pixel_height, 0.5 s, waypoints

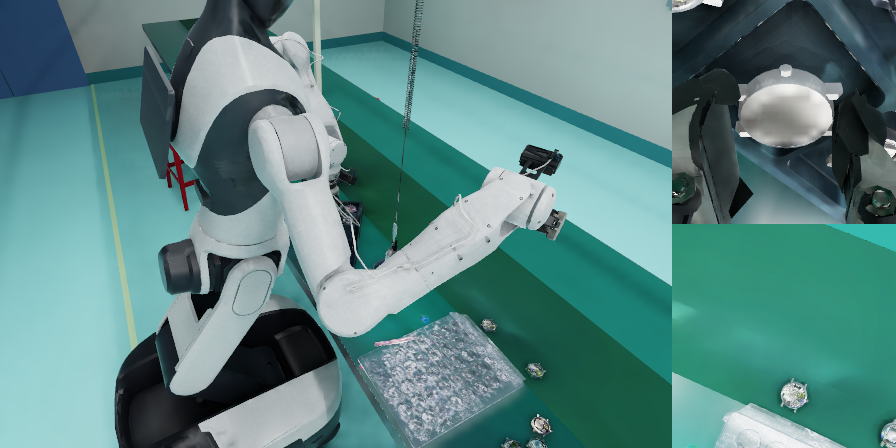R 409 525 684, 50 60 62, 78 0 -62, 120. L -27 850 1127, 0 100 0, 69 0 -72, 35. Camera 886, 0 62 78, 100 0 0

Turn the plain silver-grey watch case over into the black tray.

R509215341503479498447 L333207070494508496496
